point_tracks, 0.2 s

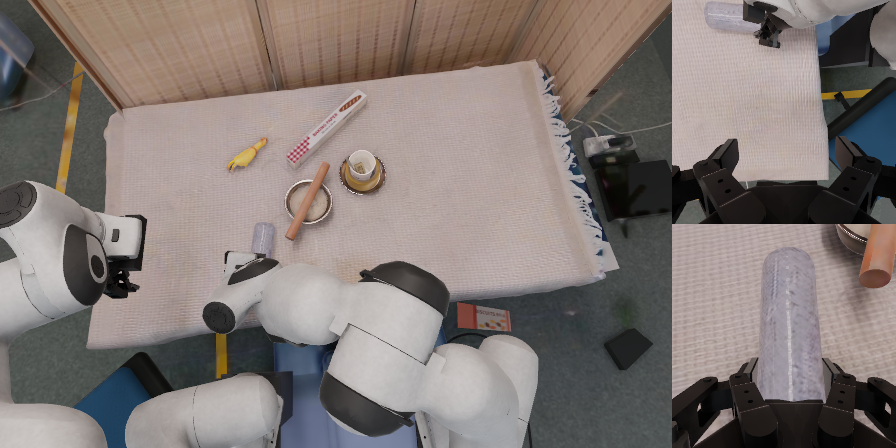R -207 116 1128, 5 -20 98, 100 8 -4, 54. L -395 80 831, 3 32 95, 4 95 -32, 85. Camera 1138, -2 -32 -95
0: (247.0, 282.1, 1.010)
1: (245.2, 266.0, 1.129)
2: (272.3, 268.5, 1.126)
10: (102.2, 248.3, 0.718)
11: (132.9, 290.9, 0.814)
12: (139.1, 239.0, 0.848)

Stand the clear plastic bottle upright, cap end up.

0: (243.3, 279.1, 0.969)
1: (249.5, 263.8, 1.087)
2: (262.3, 264.9, 1.086)
